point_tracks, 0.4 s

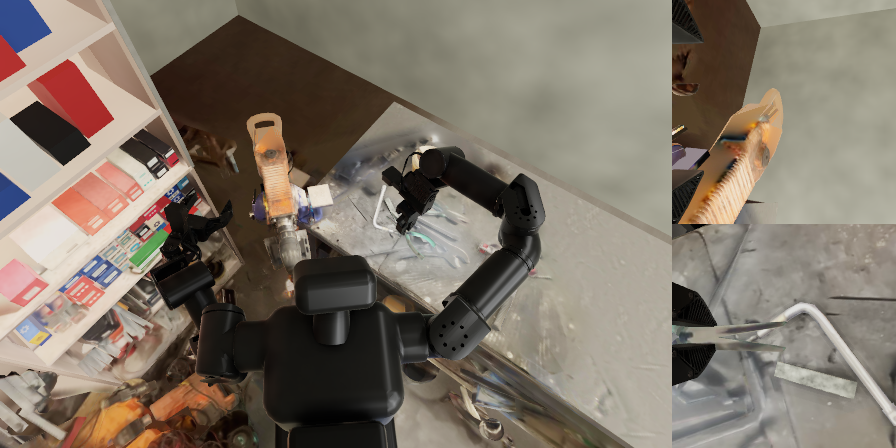R 227 17 1253, 0 49 87, 80 -52 29, 15. L -367 -85 1150, 22 -70 68, 97 21 -10, 103. Camera 1185, 0 -48 -88
0: (410.7, 210.4, 1.148)
1: (400.4, 232.0, 1.248)
2: (408.3, 226.4, 1.258)
10: (197.0, 223.7, 1.068)
11: (234.6, 200.2, 1.143)
12: (196.7, 192.0, 1.156)

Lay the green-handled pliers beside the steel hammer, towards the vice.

0: (439.1, 224.4, 1.127)
1: (427.9, 242.7, 1.232)
2: (434.1, 243.1, 1.231)
